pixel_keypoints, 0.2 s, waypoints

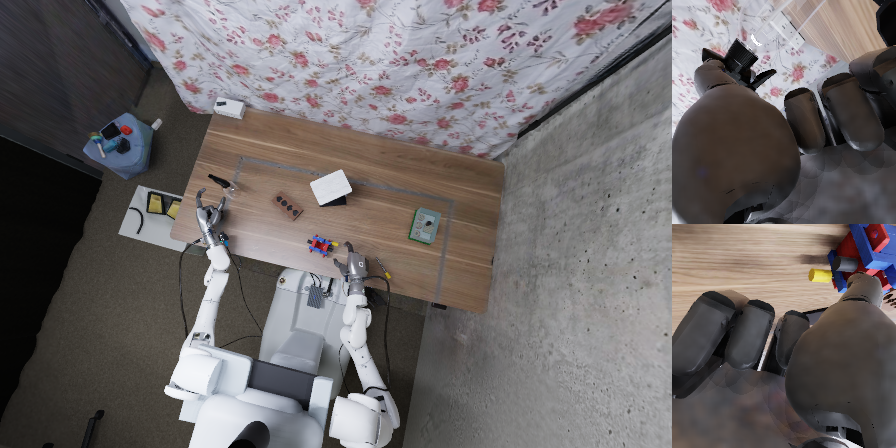R 22 127 1206, -45 -17 88, -58 80 -15, 60, tips -33 -135 237, -32 -209 235, 0 -139 141, 17 -145 132, 34 -150 121. L -512 -119 1221, 43 -82 37, -90 -40 16, 83, tips -53 123 236, -54 222 233, -8 139 139, 10 147 132, 30 150 125. Camera 1305, 0 -20 -98

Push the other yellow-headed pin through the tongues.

R532568496523543495512562498t501497500i501504500m500500500 L364493500370451501392467500t500500500i500499500m500500500
